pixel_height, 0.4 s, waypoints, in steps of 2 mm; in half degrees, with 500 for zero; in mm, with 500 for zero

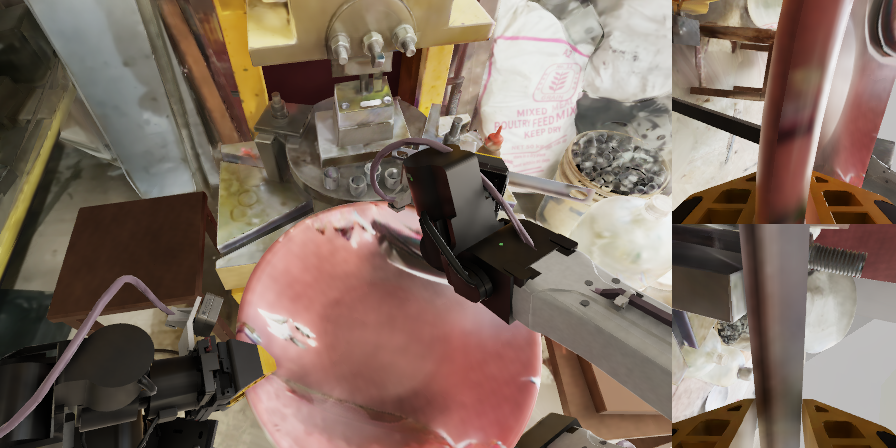R 187 414 360, 46 34 82, 5 -93 35, 21. L -111 494 125, 81 51 28, 49 -86 17, 15. Camera 1351, -3 82 57, 100 4 0

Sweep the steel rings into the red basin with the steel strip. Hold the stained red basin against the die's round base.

R485184463497501497479 L264369425499498502485
